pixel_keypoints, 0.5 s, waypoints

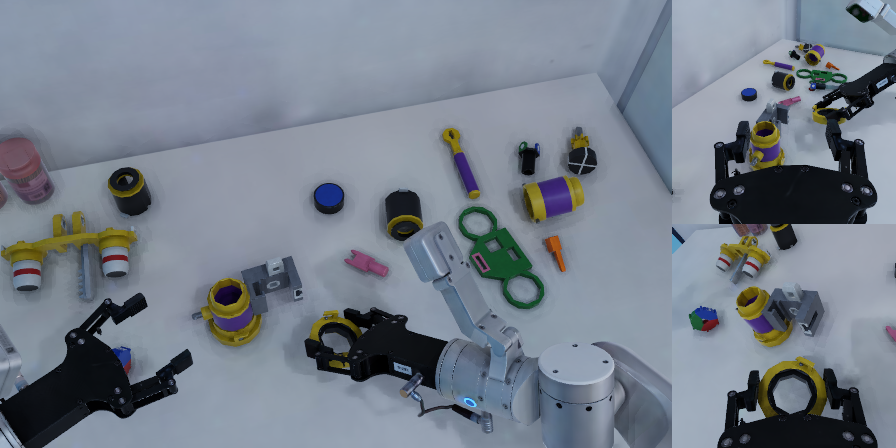R 3 117 733, -77 -13 62, 62 -38 69, 60. L -167 102 629, 74 -51 43, 67 62 -41, 68. Camera 744, 0 -54 -84

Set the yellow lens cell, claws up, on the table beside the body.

R591736511496698551519660499 L197790500347720498292616502
